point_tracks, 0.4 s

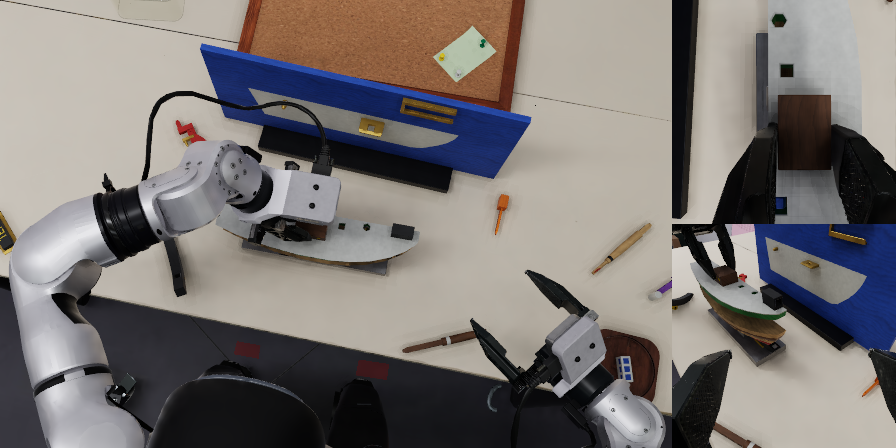R 188 87 785, -62 -68 39, 77 -61 17, 81. L -34 0 847, 50 32 81, -19 95 -26, 27. Camera 940, 0 -26 -96
0: (589.9, 386.4, 0.738)
1: (473.0, 332.2, 0.776)
2: (539.7, 274.4, 0.793)
10: (247.3, 187.9, 0.750)
11: (303.7, 242.8, 0.841)
12: (311.5, 205.4, 0.853)

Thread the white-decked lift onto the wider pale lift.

0: (589.9, 386.4, 0.738)
1: (472.7, 332.5, 0.776)
2: (540.0, 274.2, 0.793)
10: (249.5, 190.8, 0.759)
11: (307.1, 233.8, 0.854)
12: (310.4, 217.9, 0.859)
